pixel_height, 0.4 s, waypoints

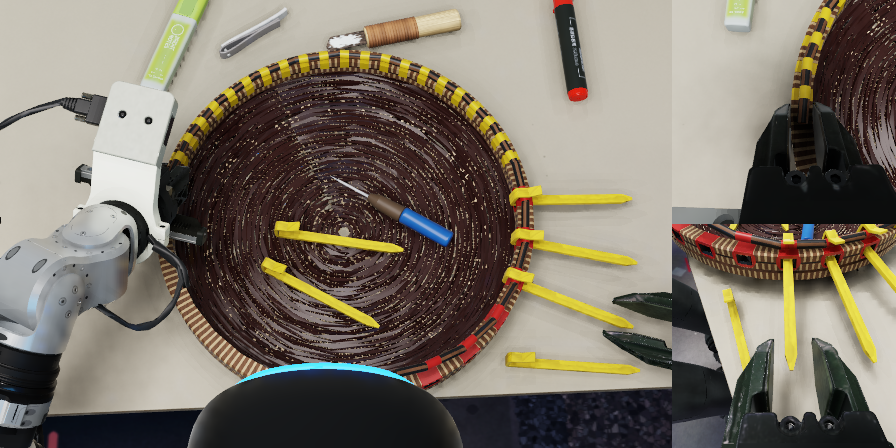R 228 826 234, -85 40 34, 37 1 93, 25. L -147 817 363, 18 68 71, 97 -1 -24, 14. Camera 864, -1 93 36, 100 1 0

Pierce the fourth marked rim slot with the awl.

R610301064498495497501 L172173047500500500486
